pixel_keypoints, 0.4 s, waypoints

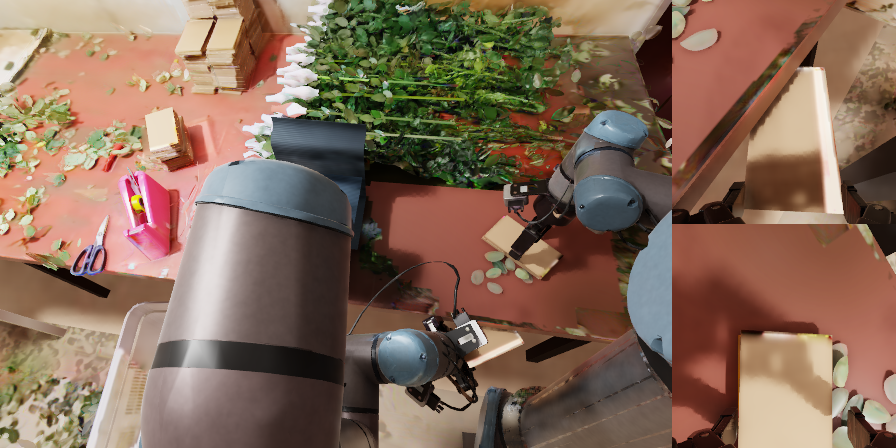R 409 48 797, -8 62 78, -74 48 -47, 87. L 257 267 764, 52 26 82, 36 80 -48, 78. Camera 781, -11 -48 -87

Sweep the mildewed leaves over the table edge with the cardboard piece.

R703496486690525491662568491 L606693501629710514615671488
